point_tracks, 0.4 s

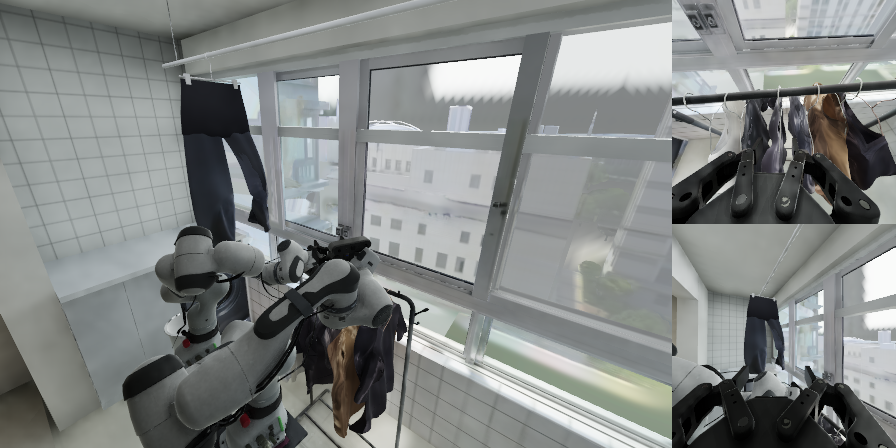R -28 54 941, -40 -48 78, 91 -13 38, 88. L -61 278 1417, 46 54 71, 71 25 -65, 50. Camera 2101, 1 -94 -35
0: (342.6, 260.8, 0.847)
1: (312.6, 242.5, 0.920)
2: (342.3, 237.5, 0.962)
10: (311.7, 268.7, 1.332)
11: (328.7, 281.5, 1.394)
12: (319.2, 276.2, 1.440)

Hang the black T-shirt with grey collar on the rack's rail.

done
